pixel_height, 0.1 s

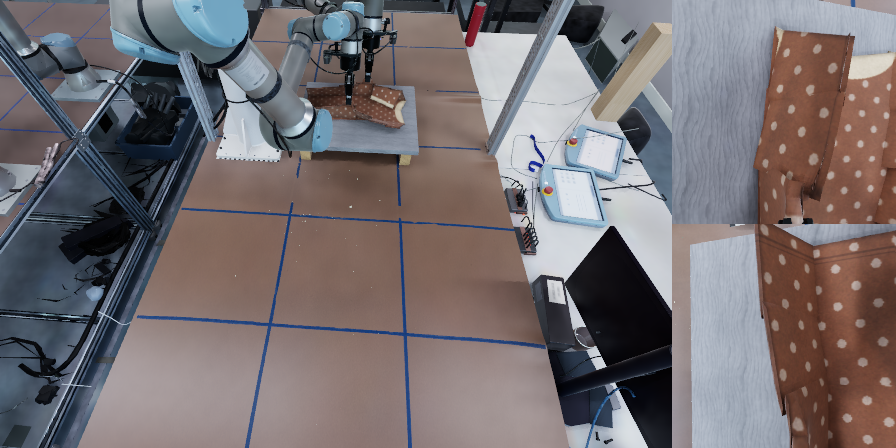R 45 817 1146, -3 95 -32, 8 32 94, 12. L 127 817 1295, -3 95 -32, -7 -32 -95, 11. Camera 1002, 0 82 57, 100 0 0

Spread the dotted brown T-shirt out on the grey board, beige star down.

R349099180496500500488 L368078178496500500489
